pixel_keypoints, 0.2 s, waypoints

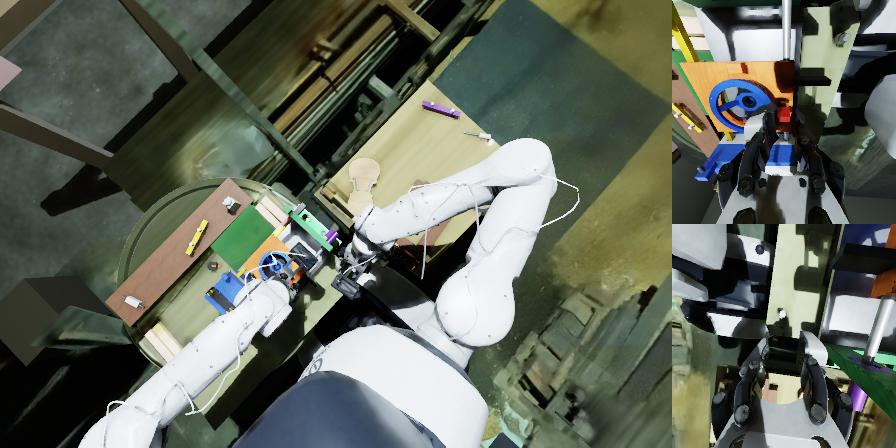R 35 136 989, -28 54 79, -83 -54 8, 39. L -129 161 925, 9 -3 100, 74 67 -4, 17. Camera 1132, 0 -10 -99

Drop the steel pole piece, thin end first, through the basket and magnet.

R526540500519576501505562500 L442601510457590509452583509
